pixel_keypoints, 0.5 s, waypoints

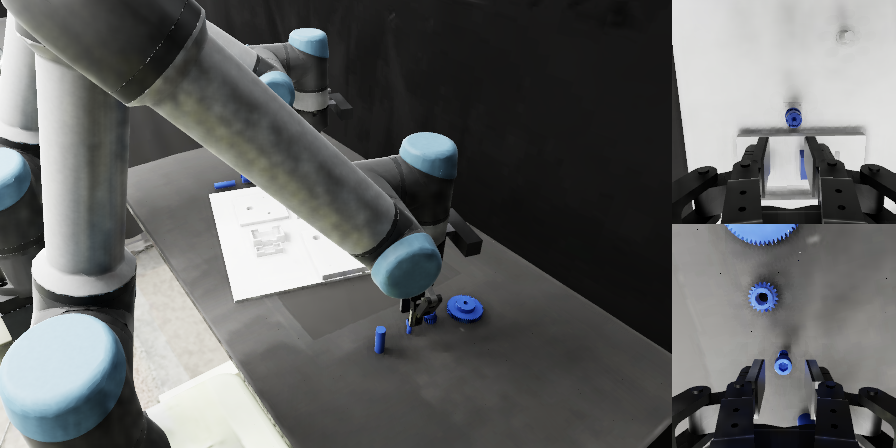R 124 141 851, 0 82 57, 31 54 -78, 27. L -53 -124 1178, 0 82 58, 31 55 -78, 24. Camera 660, 0 -82 -57

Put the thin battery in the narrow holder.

R582542500570614498580640502 L442283469448367473444357469
